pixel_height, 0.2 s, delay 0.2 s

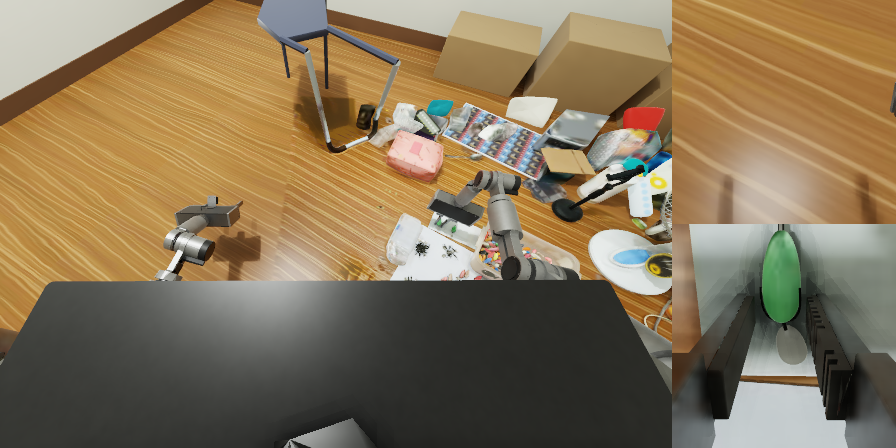R 424 816 424, 4 100 6, 88 -1 -48, 21. L -395 718 455, -1 65 76, 100 1 0, 92. Base. Camera 833, 1 89 46, 100 -1 0

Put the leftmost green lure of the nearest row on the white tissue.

R443220044501500499515 L227203116500500500500 B500500500
